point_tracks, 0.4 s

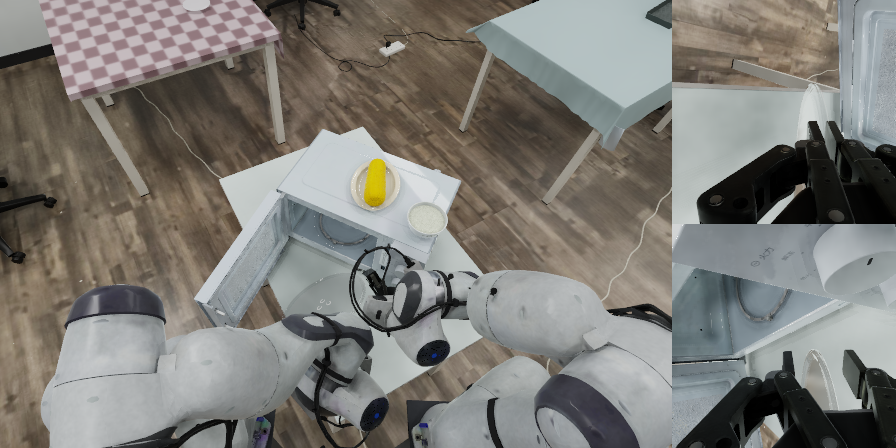R 94 150 1078, -27 -29 92, 47 79 39, 43. L -84 287 1025, -45 -16 88, -48 -79 -39, 9. Camera 1129, 2 -56 -83
0: (388.7, 301.0, 0.967)
1: (366.0, 271.4, 1.066)
2: (376.4, 288.8, 1.090)
10: (322.8, 358.2, 0.919)
11: (299.9, 333.1, 1.019)
12: (305.7, 340.8, 1.030)

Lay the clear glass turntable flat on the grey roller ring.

0: (388.6, 303.4, 0.967)
1: (365.3, 273.4, 1.064)
2: (375.7, 290.7, 1.090)
10: (323.4, 358.1, 0.919)
11: (301.2, 334.0, 1.020)
12: (305.2, 339.4, 1.028)
